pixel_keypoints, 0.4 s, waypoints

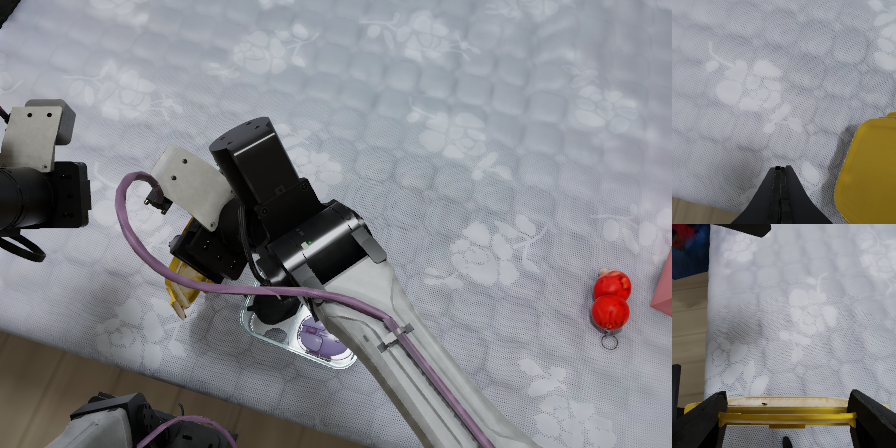R -163 -2 586, -72 -3 69, 41 -83 38, 63. L -303 -38 597, 3 -11 99, 100 0 -3, 0. Camera 806, 0 -38 -92

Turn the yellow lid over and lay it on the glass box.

R434506507348543502381457498 L175462500251452500235452500
